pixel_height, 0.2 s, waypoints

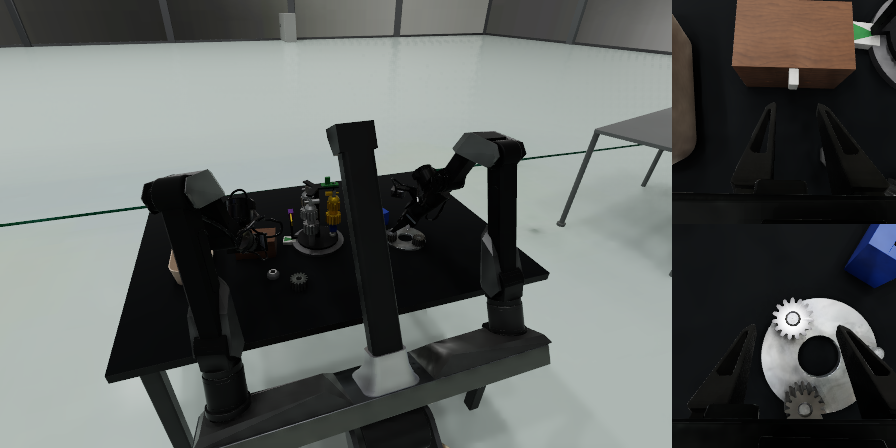R 199 610 975, -57 77 28, 42 -1 91, 63. L -246 592 832, -8 65 75, 99 0 11, 31. Camera 680, 0 53 85, 100 0 0

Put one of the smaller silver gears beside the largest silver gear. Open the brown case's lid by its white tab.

R397225070500500500501 L251246088500500500499
